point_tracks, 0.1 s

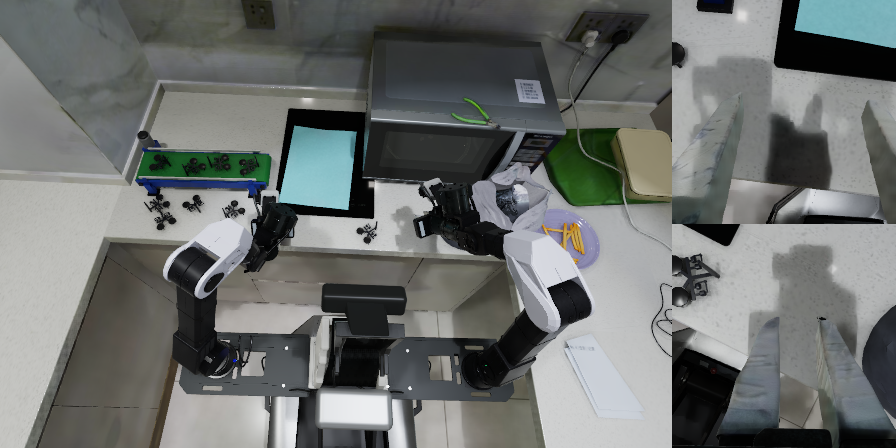R 228 -20 952, -26 -20 95, 93 -33 18, 23. L -163 -17 1003, -3 -39 92, 100 0 3, 65. Camera 970, 2 -46 -89
0: (448.3, 225.3, 0.838)
1: (415.8, 218.8, 0.948)
2: (430.4, 213.5, 0.955)
10: (270.6, 236.3, 0.892)
11: (292.1, 217.9, 1.004)
12: (261.1, 218.1, 1.001)

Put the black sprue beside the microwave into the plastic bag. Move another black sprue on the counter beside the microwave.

0: (436.4, 228.9, 0.853)
1: (404.5, 223.8, 0.962)
2: (418.9, 217.7, 0.971)
10: (259.7, 235.9, 0.892)
11: (278.3, 216.2, 1.006)
12: (247.2, 219.6, 0.999)
